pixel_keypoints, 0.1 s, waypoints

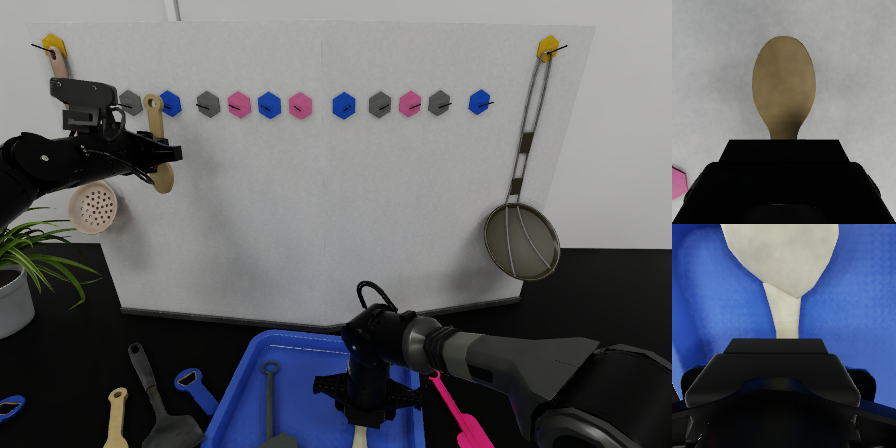R 46 314 568, 4 82 57, -98 -7 17, 39. L -293 -127 557, 12 -33 93, -99 -6 11, 20. Camera 549, 0 -90 -43

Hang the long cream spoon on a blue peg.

R528722505547789504508779504 L269400512317383507329383512
